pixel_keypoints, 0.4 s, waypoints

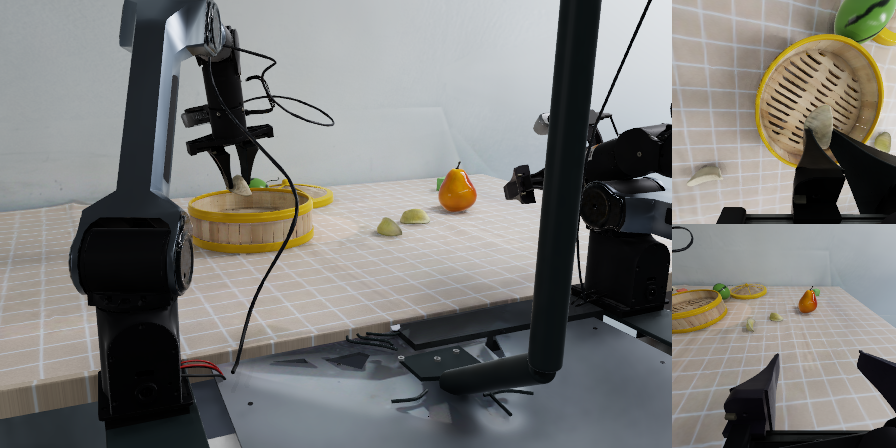R 313 -57 927, -30 16 94, 94 -13 32, 100. L -169 -77 1018, 7 89 45, 87 -27 42, 24. Camera 293, 0 -97 -25

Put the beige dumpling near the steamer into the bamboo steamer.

L385338503400437499389441509
